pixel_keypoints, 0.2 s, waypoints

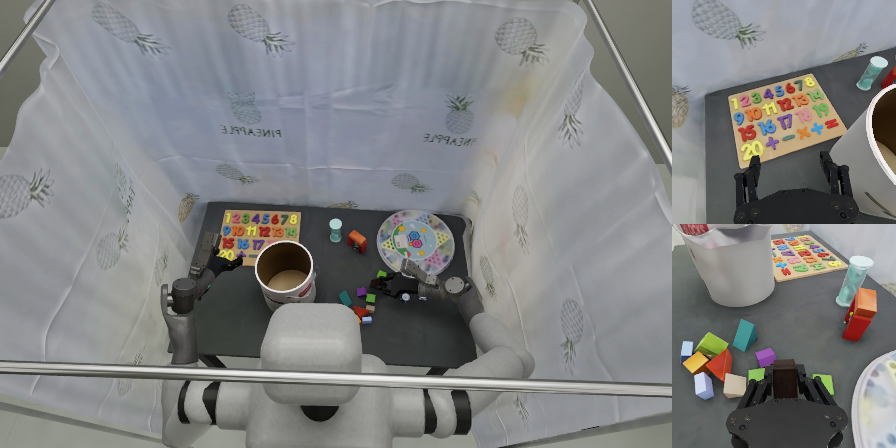R 154 201 1399, -86 -2 51, 31 -81 49, 29. L -339 97 1300, 23 -36 91, 96 25 -14, 72. Camera 1366, 0 -53 -85

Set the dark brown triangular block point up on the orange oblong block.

R577582498541584499544571494
